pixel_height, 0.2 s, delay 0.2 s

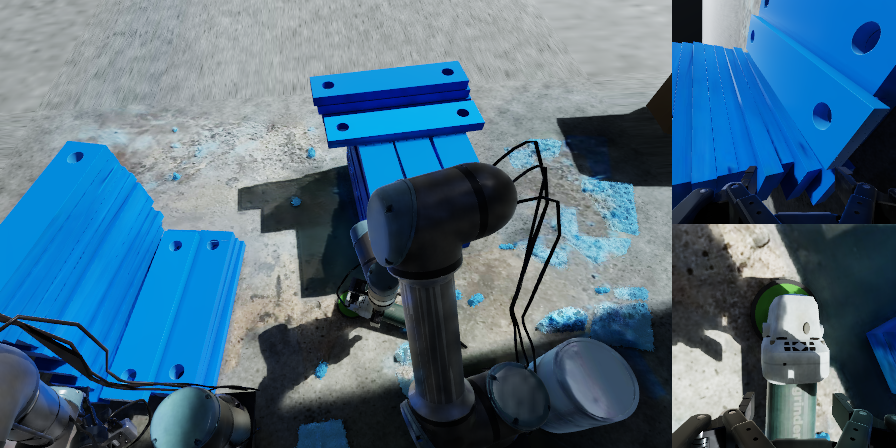R 108 1089 438, 6 98 17, 33 -18 93, 78. L -592 955 156, -48 49 73, 27 87 -42, 78. Camera 1168, -2 83 56, 100 3 0

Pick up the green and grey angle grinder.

R381308059499500500500 L095401213500500500499
